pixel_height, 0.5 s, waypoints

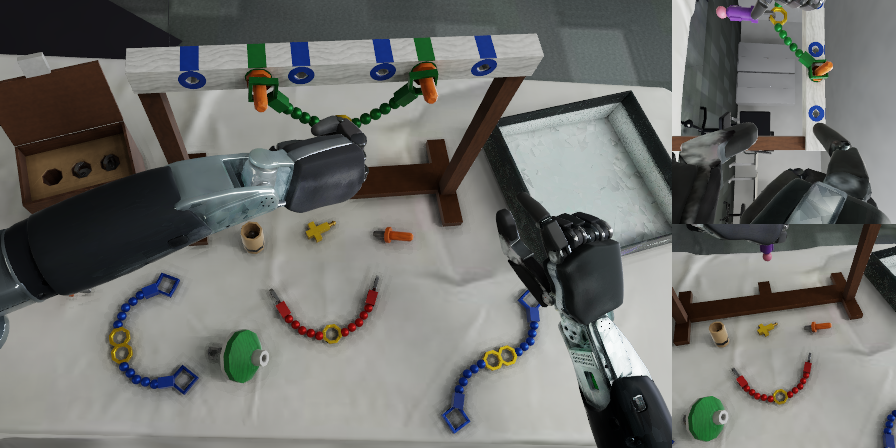R 223 491 240, -58 -9 81, 1 -99 -10, 45, tips 10 8 127, 9 81 144, -2 35 87, -18 32 83, -36 29 82. L 30 520 324, 21 63 75, 96 0 -27, 37, tips -7 6 126, -6 73 144, 4 34 85, 21 31 80, 37 31 78. Camera 757, 6 91 41, 100 -7 0

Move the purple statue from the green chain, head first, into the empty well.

R513211266500500500497t500500500i500500500 L334141231500500500489i501496500
